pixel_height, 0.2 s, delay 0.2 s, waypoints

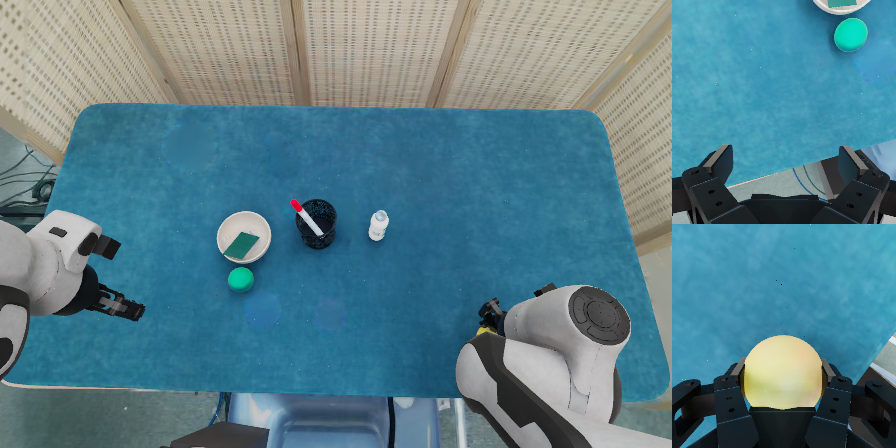R 303 791 62, 1 100 0, 47 -1 -88, 52. L -366 640 109, 0 100 0, 94 0 -35, 85. Camera 876, -1 93 36, 100 1 0

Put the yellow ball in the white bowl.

R493335104500500500460 L115302237500500501501
